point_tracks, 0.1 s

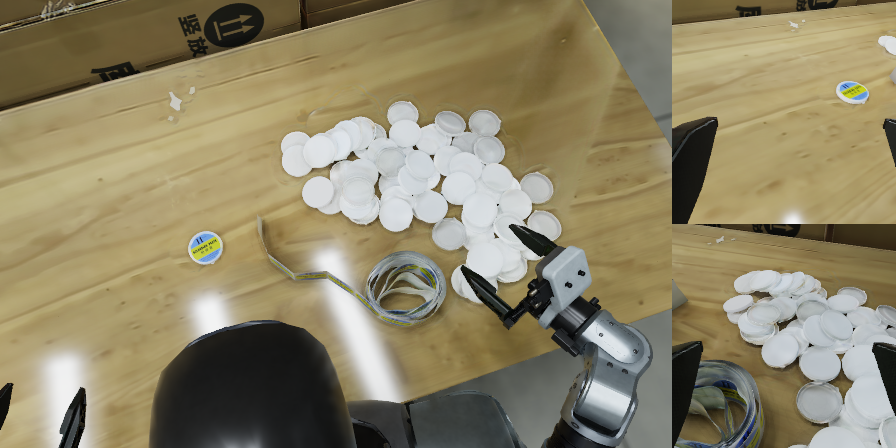R 198 35 612, -62 -61 49, 78 -57 26, 82. L -338 199 564, 8 -83 55, 100 5 -6, 82. Camera 763, 0 -33 -94
0: (575.1, 319.3, 0.553)
1: (464.5, 275.9, 0.599)
2: (520.5, 228.3, 0.626)
10: (-4.3, 515.9, 0.498)
11: (86.2, 398.9, 0.561)
12: (1.8, 392.2, 0.567)

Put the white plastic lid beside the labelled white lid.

0: (573.1, 316.2, 0.550)
1: (461.9, 273.7, 0.599)
2: (518.5, 226.2, 0.625)
